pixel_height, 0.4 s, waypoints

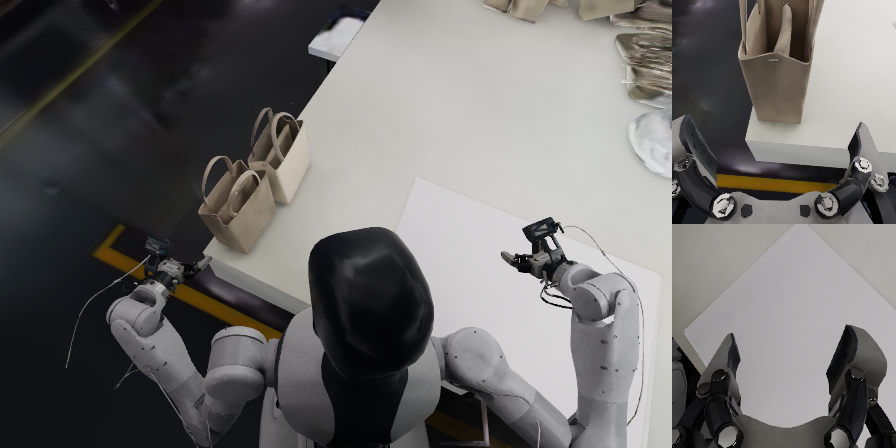R 456 924 429, -31 62 72, 93 3 37, 83. L -423 1021 481, 34 28 90, 94 -2 -35, 126. Camera 1285, -1 88 48, 100 1 0

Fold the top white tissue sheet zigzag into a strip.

R472236294458522528457
